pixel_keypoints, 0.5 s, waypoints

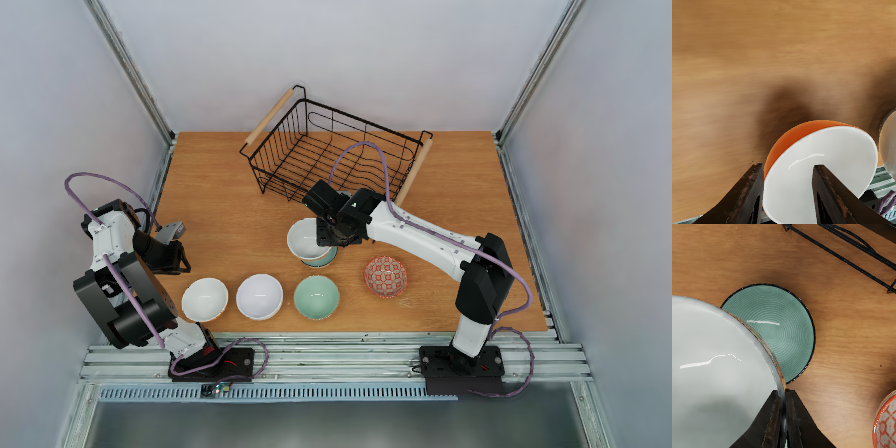R -8 29 903, -18 18 97, 98 0 18, 3. L -386 114 921, 30 47 83, 95 -15 -26, 28. Camera 962, 0 -50 -86

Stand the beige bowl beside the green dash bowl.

R461493585451513569456510570 L313538500355566500339569500
